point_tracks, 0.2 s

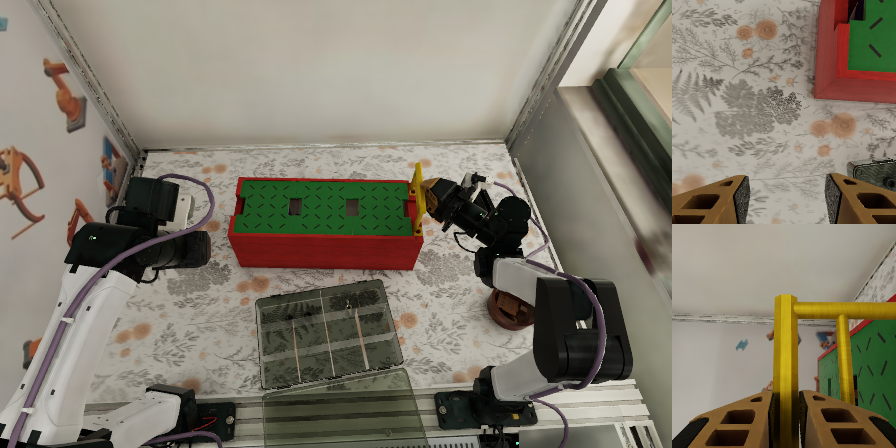R 188 -77 821, -75 -58 31, -4 51 86, 13. L -278 48 729, -3 7 100, 100 -3 3, 40. Camera 879, 1 -54 -84
0: (473.7, 220.5, 0.783)
1: (426.6, 183.0, 0.807)
2: (423.0, 192.1, 0.835)
10: (161.7, 248.9, 0.610)
11: (204.4, 248.7, 0.730)
12: (172.1, 249.9, 0.728)

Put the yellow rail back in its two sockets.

0: (475.6, 220.4, 0.780)
1: (427.4, 184.7, 0.809)
2: (425.3, 190.2, 0.826)
10: (161.8, 248.8, 0.610)
11: (204.5, 248.7, 0.730)
12: (172.2, 249.8, 0.728)
